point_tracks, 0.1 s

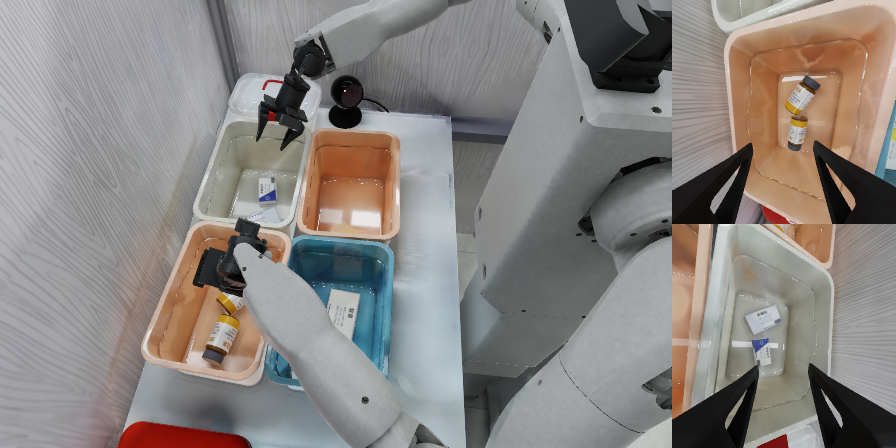R -154 -196 1100, -45 79 43, -87 -28 -39, 59. L -213 110 905, -34 26 90, 91 32 25, 71. Camera 1030, 0 -55 -84
0: (291.5, 95.0, 1.049)
1: (286.3, 146.9, 1.116)
2: (255.0, 135.1, 1.085)
10: (234.8, 269.9, 0.797)
11: (248.7, 287.4, 0.916)
12: (203.1, 273.6, 0.894)

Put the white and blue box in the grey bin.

done
